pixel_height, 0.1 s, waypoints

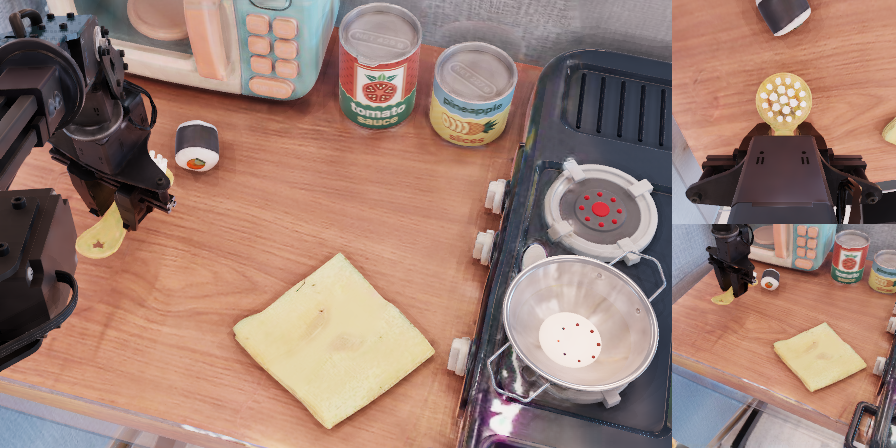R -155 536 369, -1 100 1, 88 1 -47, 20. Camera 594, 0 84 55, 100 0 0

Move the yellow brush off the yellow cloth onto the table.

R068187043499485500480
